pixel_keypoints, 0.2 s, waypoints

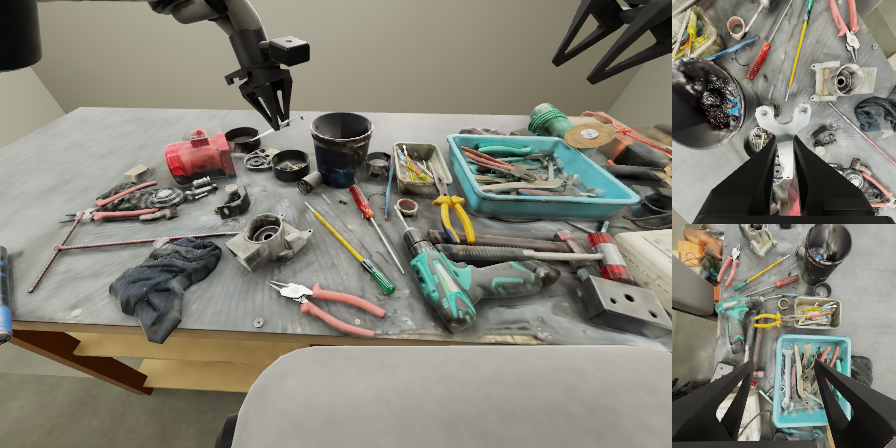R 324 -212 340, -50 60 63, 1 -72 69, 73. L -101 -184 463, 27 82 51, -66 54 -52, 20. Base. Camera 364, 0 -70 -71

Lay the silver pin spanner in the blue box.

R847135541747292524708262512 L422237502452353494460347474
